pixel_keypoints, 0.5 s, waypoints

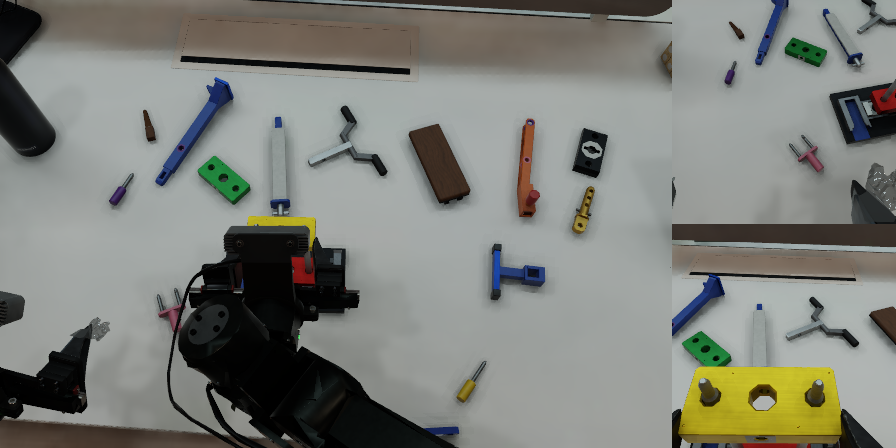R -61 25 651, 2 -68 74, 100 2 -1, 76. L -280 97 565, 18 -48 86, 97 20 -9, 86. Camera 765, 0 -42 -91

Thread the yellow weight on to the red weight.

R439691601426565586472566587 L127793502262670501156631502
